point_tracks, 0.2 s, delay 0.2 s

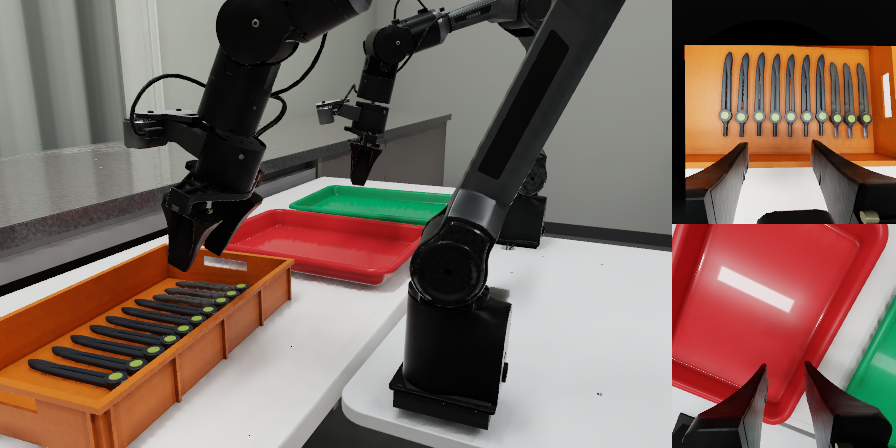R 38 -83 931, -18 95 26, -2 -27 96, 31. L -141 23 553, -38 85 35, 32 -24 92, 60. Camera 293, 0 -96 -27
0: (371.7, 106.5, 0.900)
1: (358.7, 178.6, 0.906)
2: (356.9, 173.4, 0.955)
10: (235.8, 140.2, 0.510)
11: (219.4, 236.1, 0.589)
12: (176.5, 257.5, 0.516)

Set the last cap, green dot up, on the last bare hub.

0: (371.7, 106.5, 0.900)
1: (358.7, 178.6, 0.907)
2: (356.9, 173.4, 0.955)
10: (234.9, 139.5, 0.515)
11: (216.8, 232.2, 0.596)
12: (173.2, 253.6, 0.523)
